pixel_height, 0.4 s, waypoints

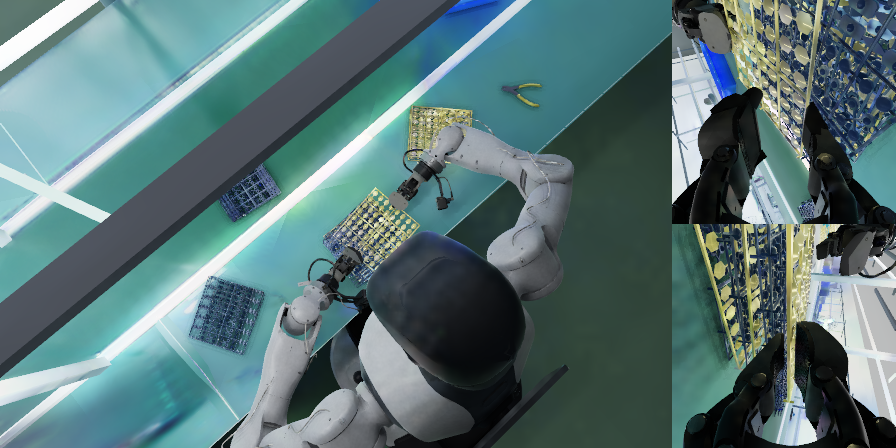R 176 1310 283, -63 23 -74, -14 -97 -17, 7. L 49 1289 130, 56 50 66, -32 87 -38, 28. Camera 1394, 0 99 17, 100 0 0

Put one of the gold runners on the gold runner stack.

R398201150500500501493 L340268141497503503499
